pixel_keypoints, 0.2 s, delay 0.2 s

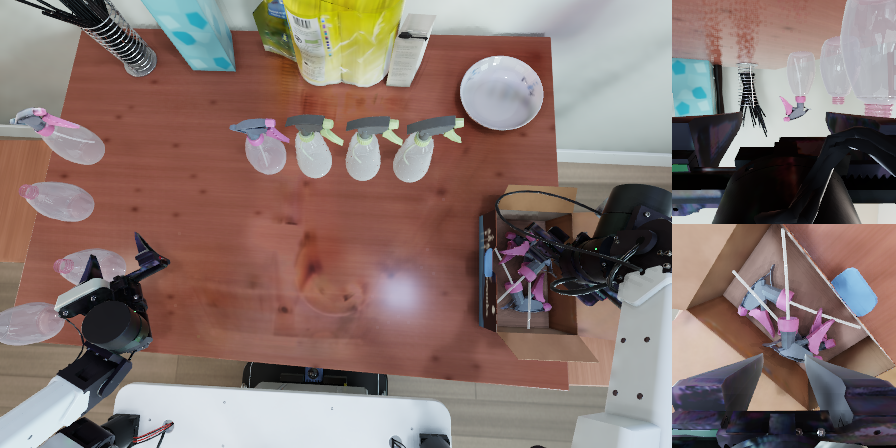R 372 77 561, 19 21 96, -65 -71 28, 43. L -408 47 608, -44 -79 43, -88 46 -5, 87. Camera 713, -6 -19 -98

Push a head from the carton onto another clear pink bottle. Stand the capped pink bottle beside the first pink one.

R754557500732590499699545501 L269645486229586486282535490
